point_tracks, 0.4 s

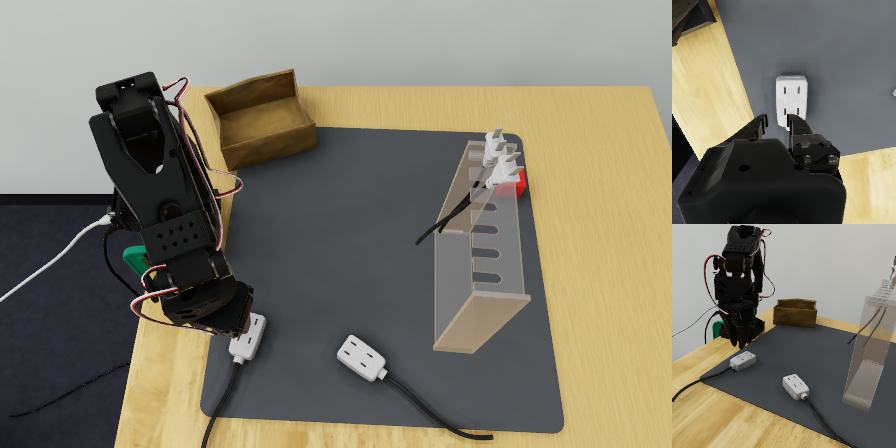R -108 109 536, 0 45 89, 96 24 -12, 15. Camera 578, 0 -45 -89
0: (209.5, 289.1, 0.429)
1: (219.5, 321.9, 0.538)
2: (250.0, 330.7, 0.534)

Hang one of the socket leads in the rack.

0: (217.5, 297.5, 0.448)
1: (214.7, 325.1, 0.559)
2: (266.3, 339.3, 0.552)
